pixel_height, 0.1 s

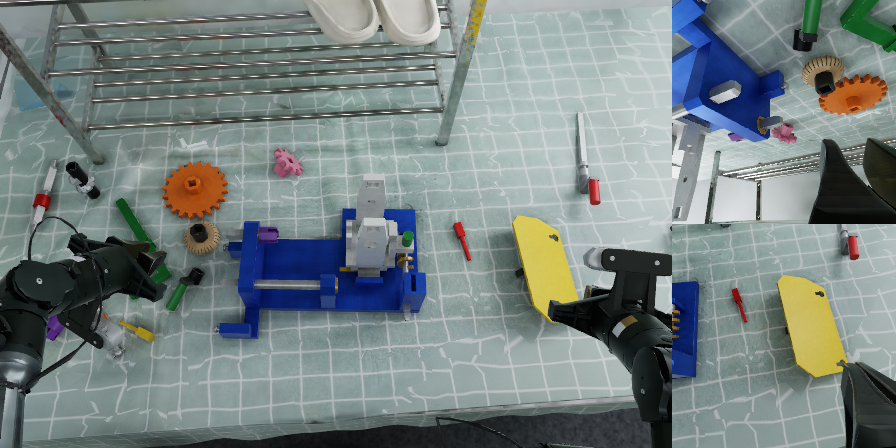R 321 689 225, 10 79 61, 99 -3 -13, 0. L -267 739 300, 30 78 55, -86 -4 52, 22. Camera 899, -1 90 43, 100 1 0

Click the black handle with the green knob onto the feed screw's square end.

R593295210 L158267125492499501499
